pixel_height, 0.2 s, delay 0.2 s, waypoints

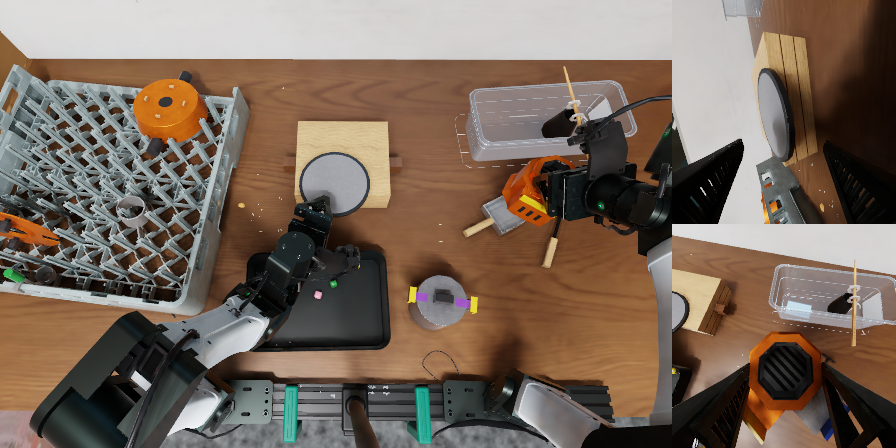R 352 575 278, -14 77 62, 98 0 22, 68. L -32 706 262, 32 45 84, -17 89 -41, 79. Camera 789, 0 94 33, 100 0 0

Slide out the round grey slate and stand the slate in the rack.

R559179213500500500459 L322213095504499497501
